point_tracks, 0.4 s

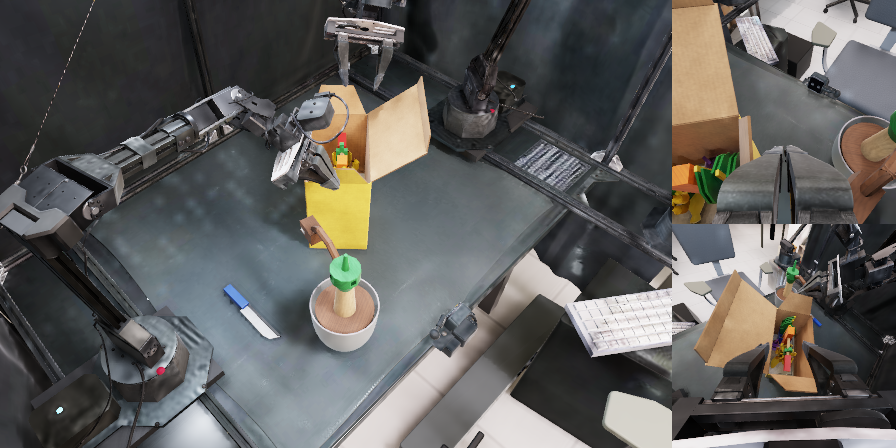R 48 -270 1003, -4 99 -9, -98 -6 -19, 50. L -3 -72 919, 72 54 44, -19 76 -62, 0. Camera 918, 0 -63 -78
0: (363.4, 22.2, 1.014)
1: (378.6, 84.6, 1.010)
2: (343.1, 80.6, 0.997)
10: (281.3, 141.3, 0.866)
11: (332.9, 187.0, 0.913)
12: (335.1, 178.8, 0.925)

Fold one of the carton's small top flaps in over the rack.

0: (376.5, 18.5, 1.071)
1: (391.2, 74.2, 1.049)
2: (359.3, 65.3, 1.024)
10: (282.8, 120.2, 0.898)
11: (332.5, 165.2, 0.945)
12: (334.5, 157.6, 0.957)
